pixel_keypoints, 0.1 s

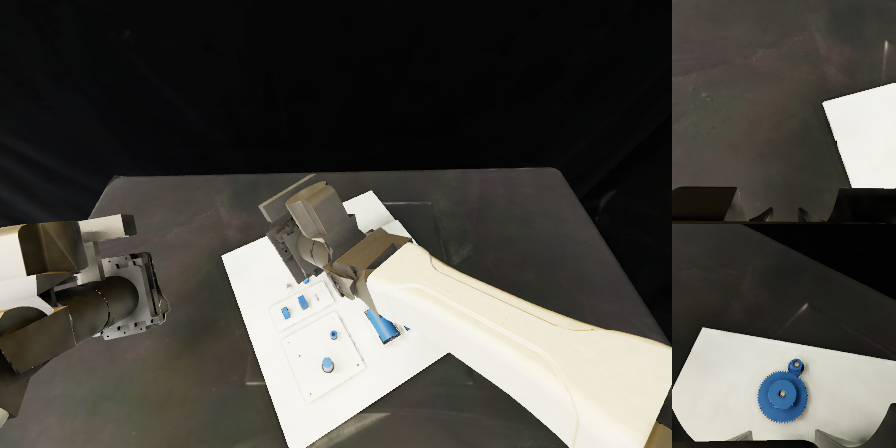R -56 60 539, -47 -9 88, 76 -54 35, 53. L -279 135 444, -12 -1 99, 98 -19 12, 21. Camera 553, -1 -56 -83

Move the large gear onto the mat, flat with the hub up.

R493561531449559524482524526 L271677500339624501307634499
